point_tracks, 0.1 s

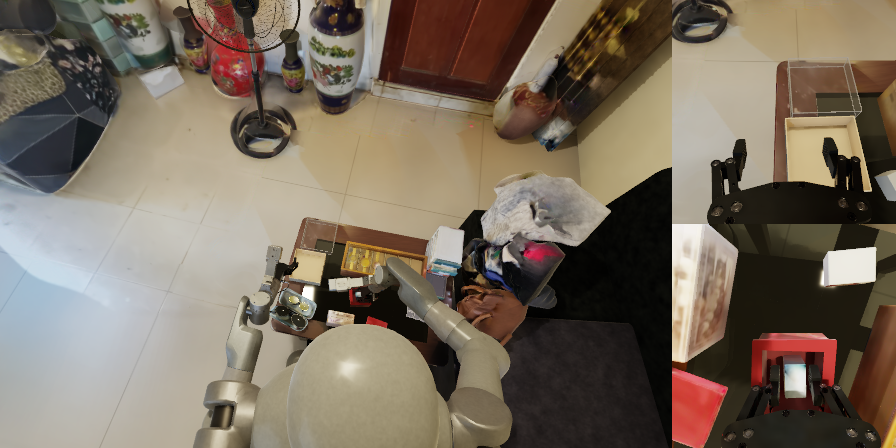R 90 266 1305, -33 41 85, -6 -91 41, 27. L -185 126 1231, 15 -48 86, 98 18 -7, 69. Camera 1350, 1 -42 -91
0: (373.0, 286.2, 1.203)
1: (360.3, 300.5, 1.296)
2: (359.2, 288.2, 1.315)
10: (273.9, 280.4, 1.128)
11: (296.3, 261.7, 1.228)
12: (271.9, 257.0, 1.234)

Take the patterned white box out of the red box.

0: (372.6, 286.5, 1.206)
1: (360.0, 300.8, 1.298)
2: (358.8, 288.6, 1.317)
